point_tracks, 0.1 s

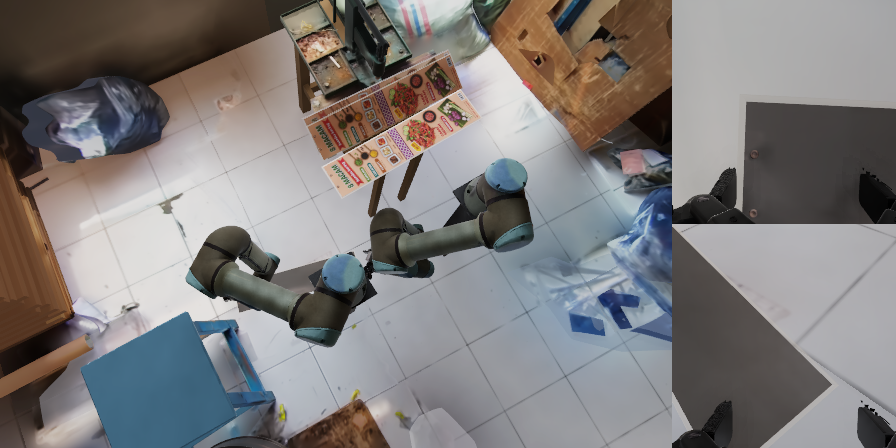R 106 164 2241, -59 -4 81, 40 -88 25, 87. L -403 313 2233, 5 25 97, 95 -31 3, 88. Camera 2247, 0 -27 -96
0: (378.0, 264.1, 2.144)
1: (355.4, 272.2, 2.228)
2: (364.8, 250.4, 2.254)
10: (237.8, 292.0, 2.117)
11: (255.9, 291.4, 2.235)
12: (232.5, 299.1, 2.231)

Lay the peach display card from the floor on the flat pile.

0: (378.2, 264.1, 2.147)
1: (357.4, 268.3, 2.236)
2: (363.3, 254.5, 2.253)
10: (237.9, 292.2, 2.119)
11: (256.0, 291.6, 2.237)
12: (232.6, 299.4, 2.233)
